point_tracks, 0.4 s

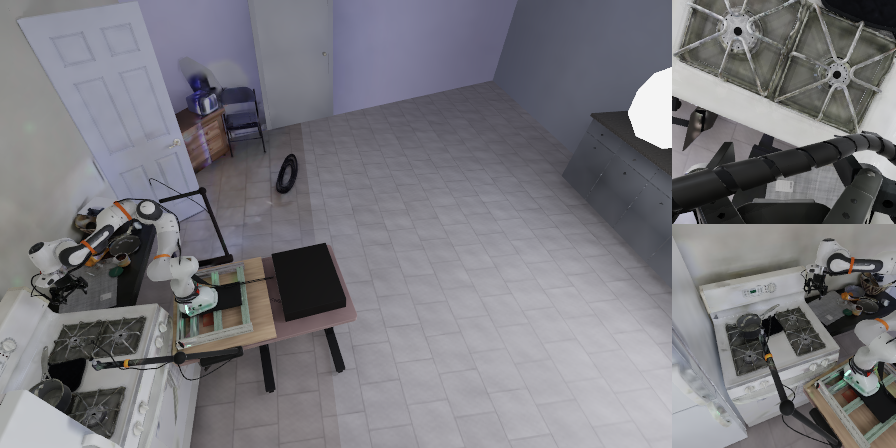R -1329 376 1809, 8 78 62, -86 36 -35, 89. Camera 1767, 0 -71 -70
0: (63.7, 281.5, 1.735)
1: (88.4, 292.9, 1.828)
2: (64.7, 302.1, 1.790)

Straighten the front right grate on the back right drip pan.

0: (62.9, 278.8, 1.734)
1: (87.4, 290.8, 1.826)
2: (63.4, 299.7, 1.787)
